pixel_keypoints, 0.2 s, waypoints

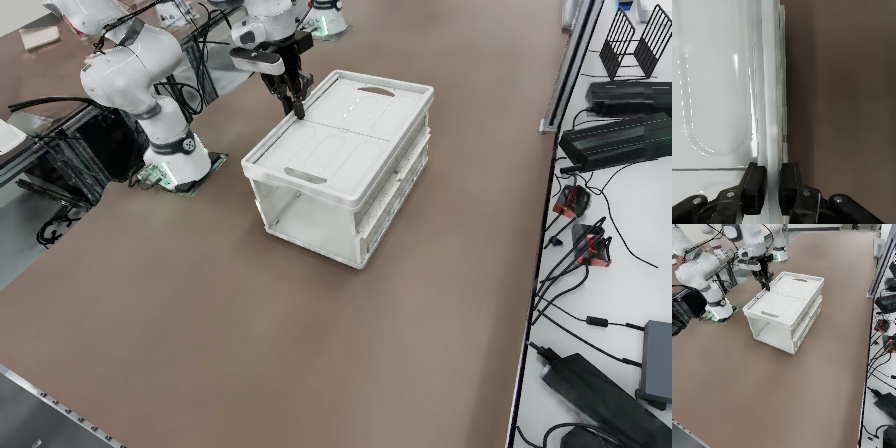R -102 -275 936, 12 66 74, -86 -30 40, 10. Camera 744, -12 -65 -75

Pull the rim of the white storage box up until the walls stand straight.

R448262501467335498451330504
